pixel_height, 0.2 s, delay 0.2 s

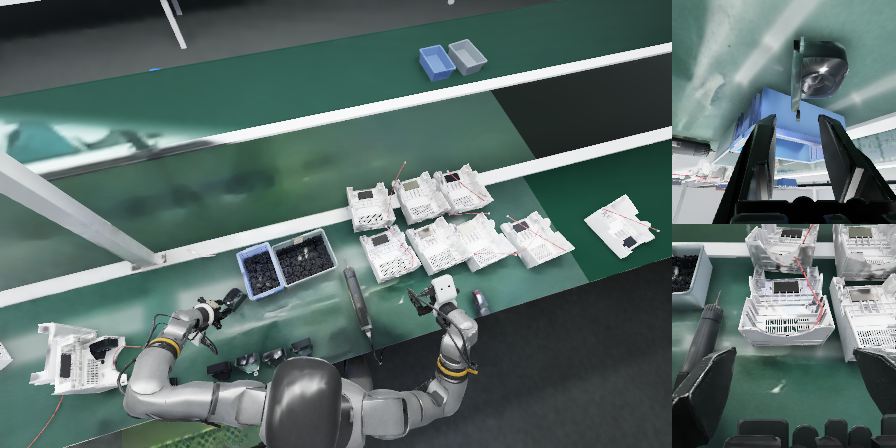R 257 858 216, -29 61 73, 94 4 34, 82. L -299 948 174, 31 86 40, -82 3 58, 28. Camera 1031, 2 91 42, 100 -2 0

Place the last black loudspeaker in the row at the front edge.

R423286173 L235302051501498503501
